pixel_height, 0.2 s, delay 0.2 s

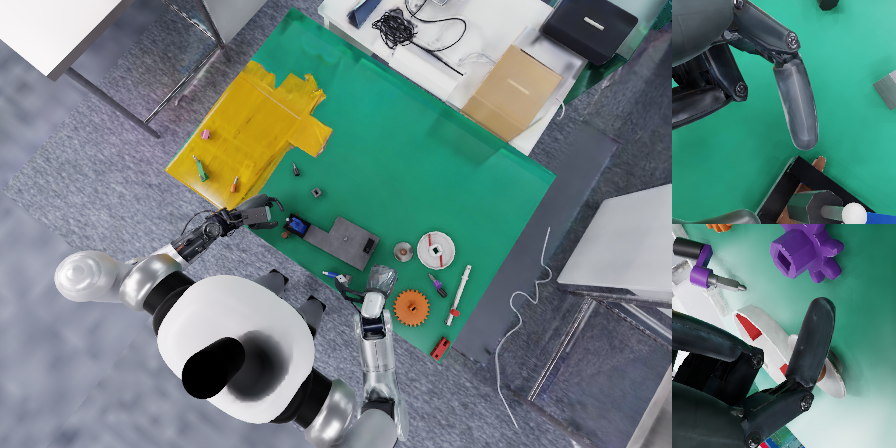R 142 1084 -42, 33 94 -6, 32 -5 95, 41, tips 82 127 66, 56 136 145, 33 96 74, 11 104 76, -12 113 68. L -183 1025 162, 78 54 -31, -43 11 -90, 35, tips 49 -125 93, 3 -137 149, -10 -96 73, -31 -98 75, -50 -97 68. Camera 1117, 1 99 13, 100 -1 0

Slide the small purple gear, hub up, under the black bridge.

R376278033500500500505t499500499i500500500 L272214101500500500523t504504508i499490503
